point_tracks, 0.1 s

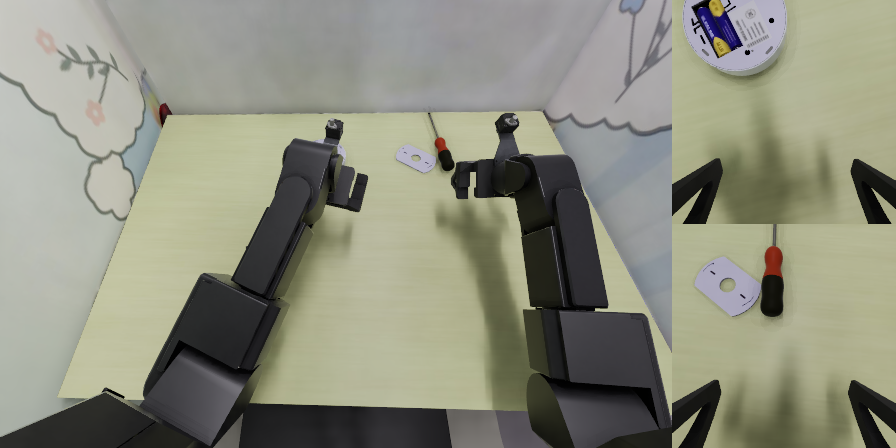R 289 -89 603, -5 -11 99, 100 -6 5, 99. L -16 -60 584, 10 15 98, 96 23 -14, 99. Base. Camera 556, 0 -50 -86
0: (518.3, 177.0, 0.484)
1: (450.1, 181.3, 0.600)
2: (507.8, 178.1, 0.606)
10: (318.0, 174.2, 0.466)
11: (357.7, 200.0, 0.576)
12: (299.1, 186.8, 0.592)
base: (0.000, 0.000, 0.000)

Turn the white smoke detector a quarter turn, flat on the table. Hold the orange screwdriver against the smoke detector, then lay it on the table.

0: (518.3, 177.1, 0.484)
1: (450.2, 181.3, 0.600)
2: (507.7, 178.2, 0.606)
10: (318.0, 174.4, 0.466)
11: (357.7, 200.1, 0.576)
12: (299.2, 186.9, 0.592)
base: (0.009, 0.003, 0.000)
